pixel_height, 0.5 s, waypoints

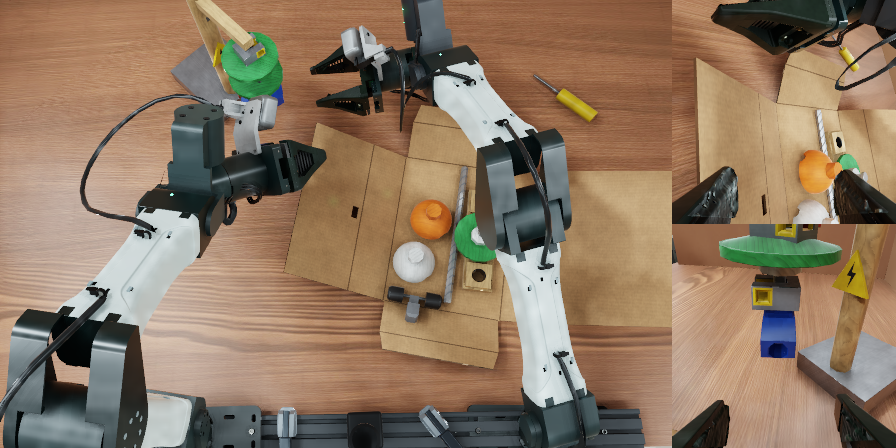R -59 773 486, -98 9 -15, -15 -6 99, 54. L -76 742 349, 72 51 47, 67 -69 -27, 42. Camera 890, -4 95 32, 100 5 0

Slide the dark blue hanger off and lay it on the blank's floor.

R310092111493499498499 L263148153488494465501
